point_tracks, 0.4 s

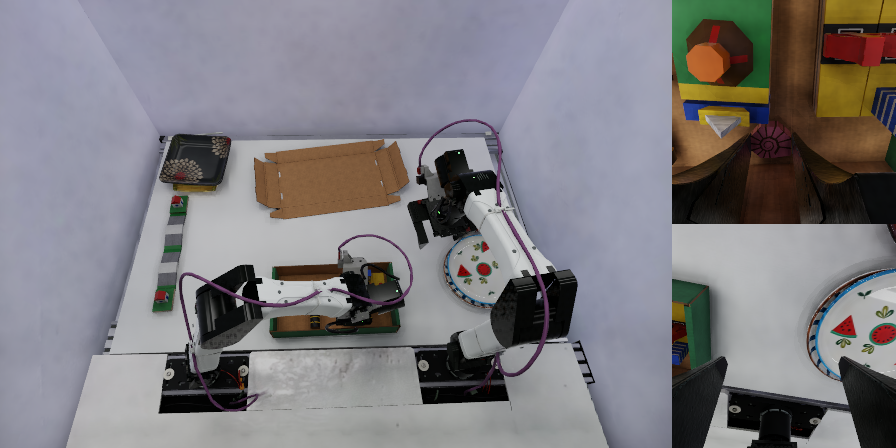R 250 36 913, -7 29 95, 97 -21 14, 88. L 40 232 942, -2 13 99, 100 -3 2, 32. Camera 953, 1 -51 -86
0: (455.8, 224.4, 0.799)
1: (416.7, 243.3, 0.906)
2: (457.2, 233.8, 0.921)
10: (354.8, 321.5, 0.823)
11: (361.8, 314.8, 0.942)
12: (341.6, 315.4, 0.941)

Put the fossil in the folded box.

0: (455.7, 224.4, 0.799)
1: (416.6, 243.3, 0.906)
2: (457.3, 233.8, 0.921)
10: (354.7, 321.6, 0.824)
11: (364.1, 314.8, 0.943)
12: (339.4, 315.6, 0.942)
